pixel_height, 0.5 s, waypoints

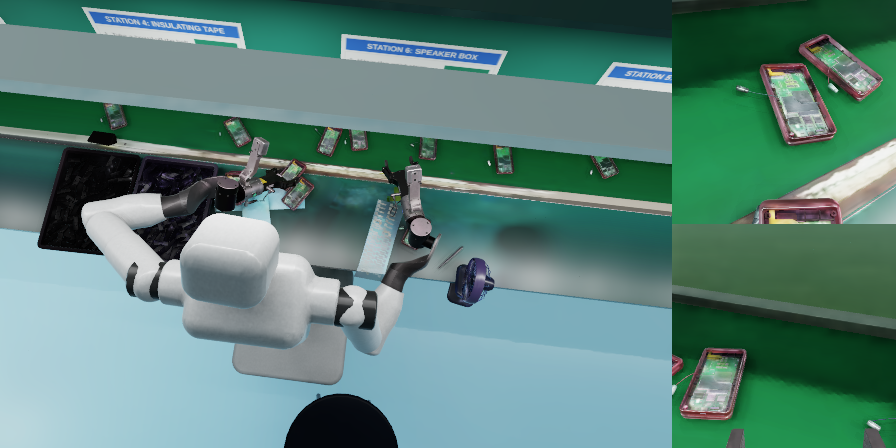R 189 1234 485, -15 28 95, 99 0 16, 71. L -166 1299 467, 59 66 47, 77 -29 -57, 58. Camera 1336, -1 97 23, 100 1 0

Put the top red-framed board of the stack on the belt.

L278143052508469515460
